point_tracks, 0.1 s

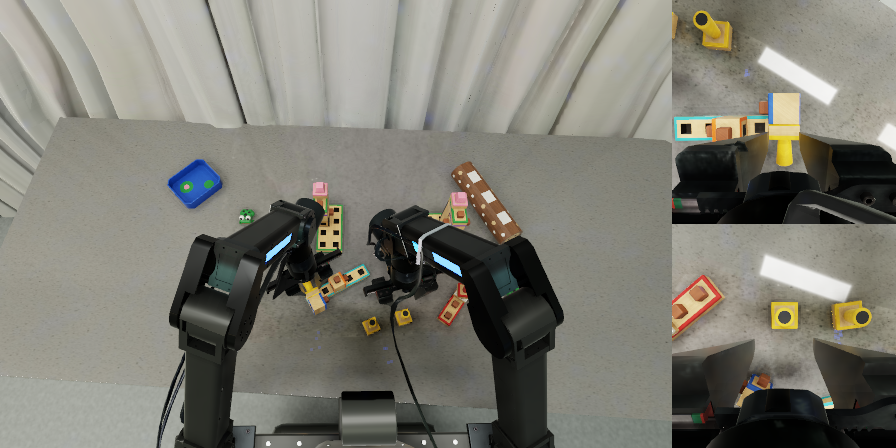R 146 164 876, 9 64 76, -97 24 -9, 53. L -55 143 891, 14 62 77, -89 43 -18, 31. Camera 936, -2 -43 -90
0: (405.9, 269.0, 0.785)
1: (419.5, 295.7, 0.879)
2: (387.6, 304.4, 0.873)
10: (299.9, 259.1, 0.799)
11: (300.7, 294.5, 0.887)
12: (321.3, 284.0, 0.896)

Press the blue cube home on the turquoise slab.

0: (405.7, 269.1, 0.785)
1: (419.6, 295.9, 0.879)
2: (387.5, 304.7, 0.873)
10: (299.9, 259.2, 0.798)
11: (306.5, 291.6, 0.889)
12: (315.6, 287.0, 0.893)
